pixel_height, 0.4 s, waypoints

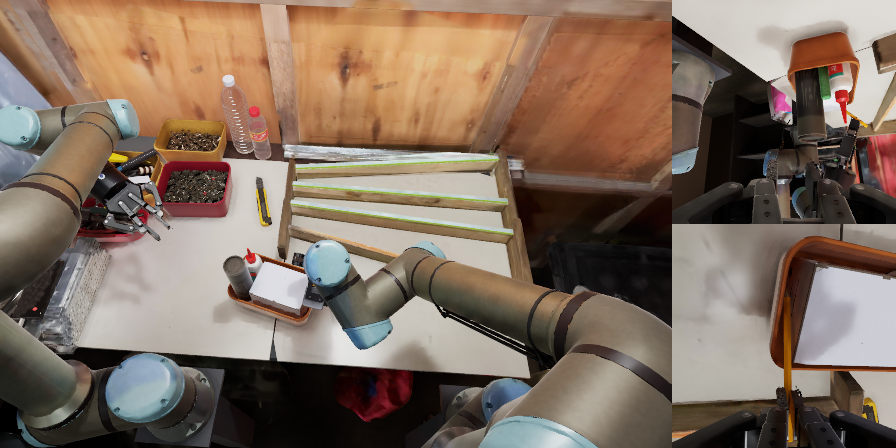R -34 875 430, -9 90 43, -97 -18 18, 6. L -372 749 453, 75 41 -52, 59 -4 81, 26. Camera 1007, 1 85 53, 100 -1 0

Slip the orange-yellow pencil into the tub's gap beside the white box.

R319269115500500500494 L160229258500500500501
